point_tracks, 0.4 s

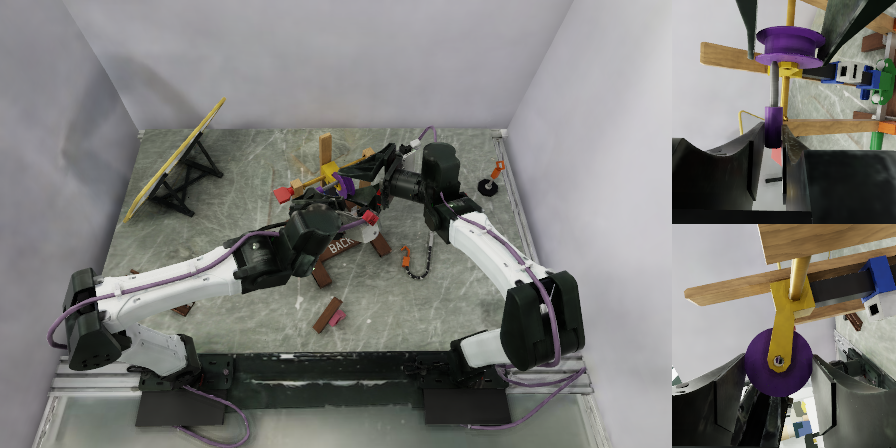R 24 -85 833, -89 -28 37, 10 67 74, 60. L -42 -54 797, 28 -62 73, 27 78 56, 16. Camera 963, 1 -51 -86
0: (403.2, 197.4, 0.789)
1: (346.3, 167.7, 0.804)
2: (349.4, 196.5, 0.863)
10: (292.6, 235.7, 0.710)
11: (317.2, 203.8, 0.807)
12: (311.8, 188.9, 0.787)

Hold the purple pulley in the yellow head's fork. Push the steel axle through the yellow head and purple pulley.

0: (403.2, 197.6, 0.788)
1: (346.6, 176.1, 0.817)
2: (348.1, 190.2, 0.846)
10: (287.9, 240.0, 0.712)
11: (312.6, 206.2, 0.807)
12: (309.9, 197.7, 0.796)
